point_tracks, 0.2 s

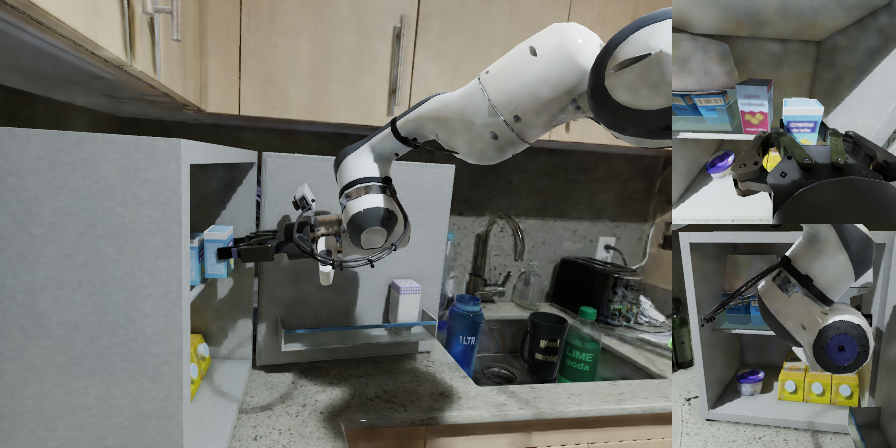R -208 46 695, -99 10 -5, -7 -21 98, 60. Camera 489, 6 -98 -17
0: (289.5, 241.7, 0.700)
1: (221.3, 254.3, 0.656)
2: (230.9, 242.9, 0.734)

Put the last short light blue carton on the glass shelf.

0: (269.3, 242.5, 0.701)
1: (202.7, 250.8, 0.675)
2: (208.7, 245.8, 0.715)
